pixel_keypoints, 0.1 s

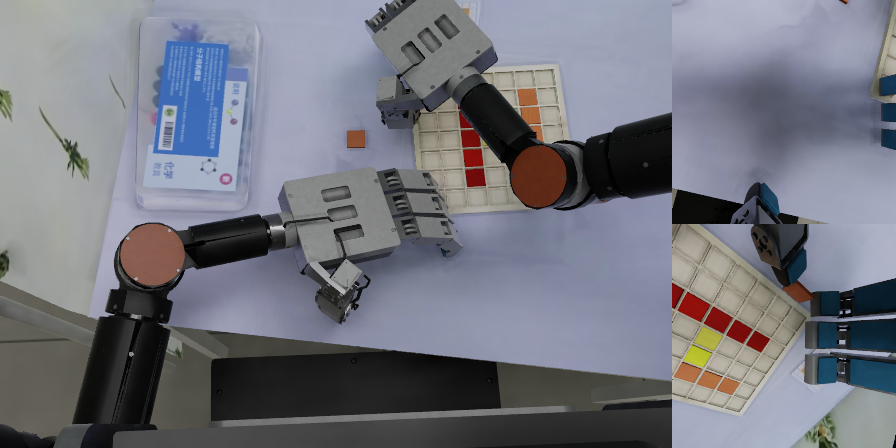R 100 -189 944, 28 24 93, -2 97 -25, 12, tips -99 -70 133, -90 -98 126, -59 -104 114, -34 -119 110. L 33 68 891, -14 40 91, 66 -65 39, 142, tips -105 37 147, -155 202 129, -125 219 128, -94 233 127. Camera 907, 0 -28 -96

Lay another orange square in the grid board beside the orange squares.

R559240497576287497577315499t499500500i500500500m500500500r500500500 L544527500565516501483646499t500500500m500500500r500499500
